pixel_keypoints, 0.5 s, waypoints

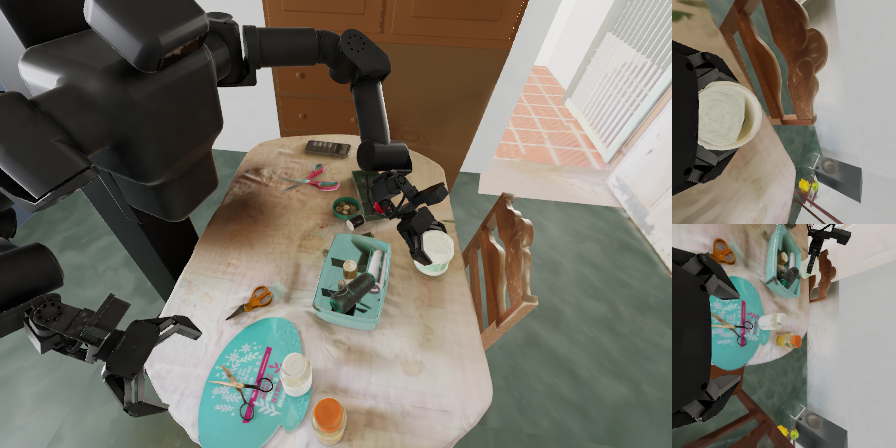R -235 244 524, 81 48 33, -14 71 -69, 107. L 259 75 816, 60 79 10, -63 56 -54, 87. Camera 695, 1 -69 -73

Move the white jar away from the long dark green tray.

L573490505589568499611525508
